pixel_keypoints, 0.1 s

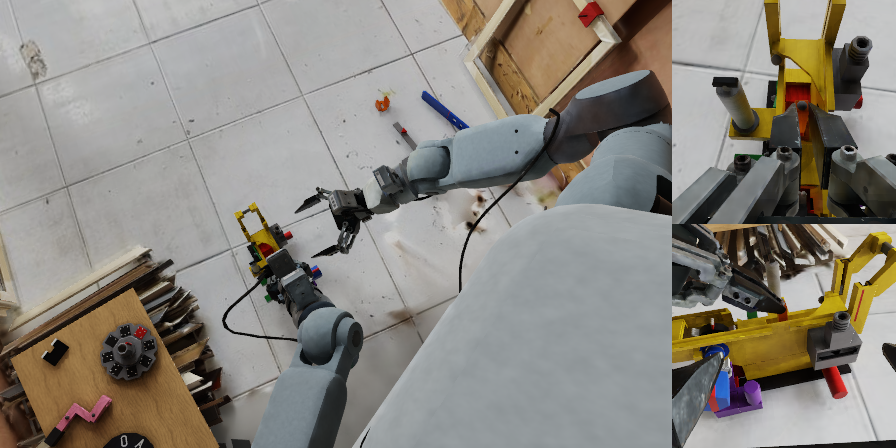R -66 23 1117, -84 43 33, -34 -89 29, 101. L -129 70 1121, -41 -38 83, 84 -52 18, 8. Camera 1181, 0 -32 -95

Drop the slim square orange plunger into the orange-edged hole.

R517478500478559499458476501 L459593502442549502434556503
